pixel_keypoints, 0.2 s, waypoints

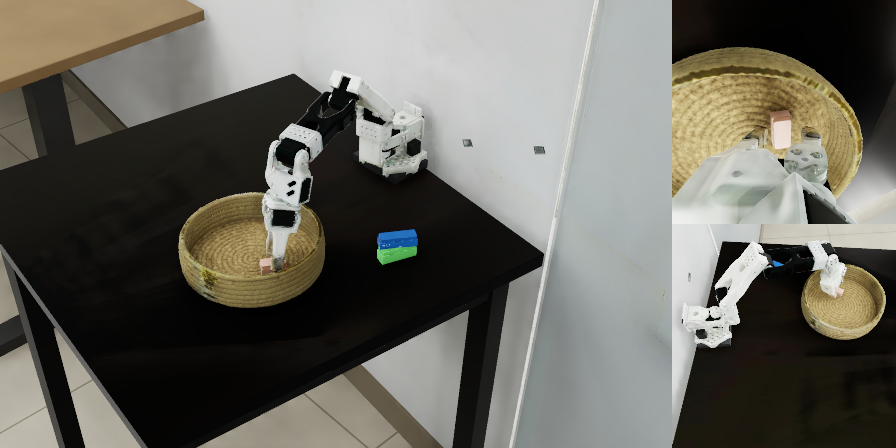R -88 49 1285, -16 91 38, 20 41 -89, 31. Camera 854, 0 -79 -61

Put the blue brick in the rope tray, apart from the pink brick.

R455406483440513485446538481
